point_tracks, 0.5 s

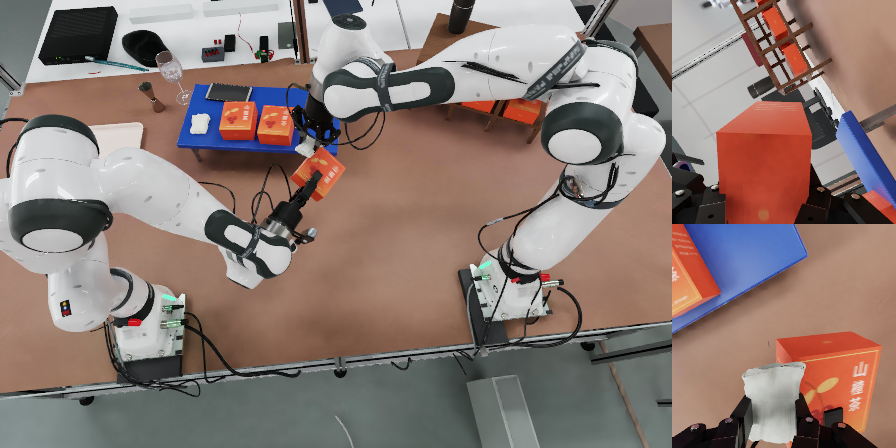R -72 -214 1028, -27 52 81, 85 53 -6, 37. L -61 -129 1070, 51 -78 37, -40 16 90, 50. Camera 1136, -2 -43 -90
0: (319.9, 110.6, 0.931)
1: (300.5, 138.9, 1.030)
2: (318.3, 149.9, 1.027)
10: (290.6, 210.9, 1.026)
11: (310.0, 181.4, 1.101)
12: (318.7, 174.5, 1.038)

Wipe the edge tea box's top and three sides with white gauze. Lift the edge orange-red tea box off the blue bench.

0: (321.5, 136.1, 0.903)
1: (334.6, 171.8, 0.994)
2: (341.0, 172.6, 0.984)
10: (328.8, 227.8, 1.008)
11: (346.2, 196.7, 1.077)
12: (355.0, 197.6, 1.058)
